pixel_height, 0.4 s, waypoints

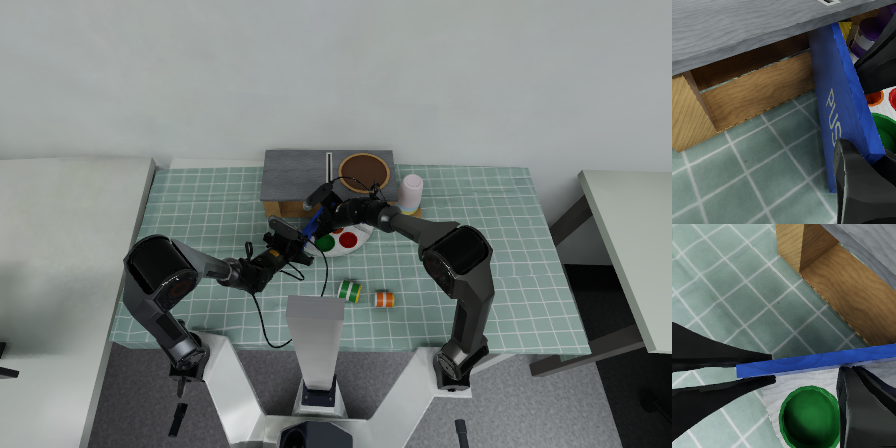R -26 829 515, -44 83 35, 63 1 77, 0. L -77 842 469, 45 53 72, 85 0 -52, 8. Camera 914, 1 85 52, 100 -2 0

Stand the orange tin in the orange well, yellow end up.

R329222114493510502500 L302238072500503500494
